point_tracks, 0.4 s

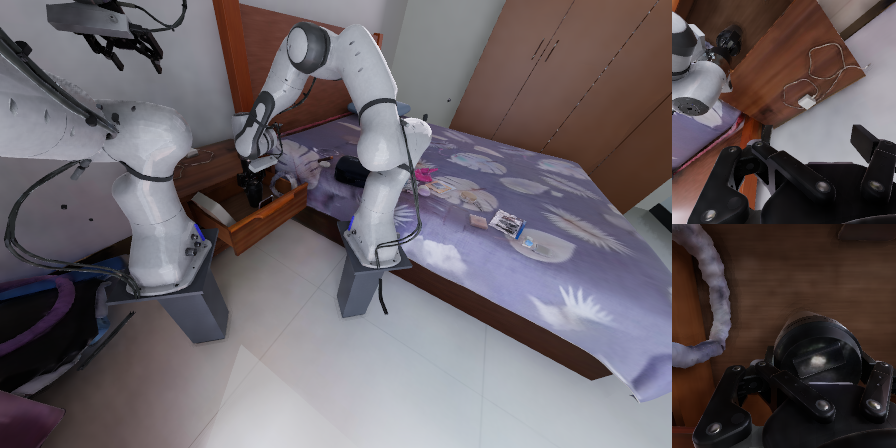R -407 -174 1055, -12 74 66, -53 51 -68, 86. L -560 -442 614, -20 33 92, -97 8 -24, 88. Camera 538, 12 -75 -65
0: (250.4, 166.6, 0.976)
1: (262.1, 184.8, 1.091)
2: (245.2, 193.4, 1.019)
10: (109.3, 20.3, 0.504)
11: (119.0, 69.0, 0.602)
12: (163.6, 72.5, 0.627)

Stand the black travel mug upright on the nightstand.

0: (249.3, 155.9, 0.937)
1: (258.2, 177.4, 1.038)
2: (247.3, 182.5, 0.994)
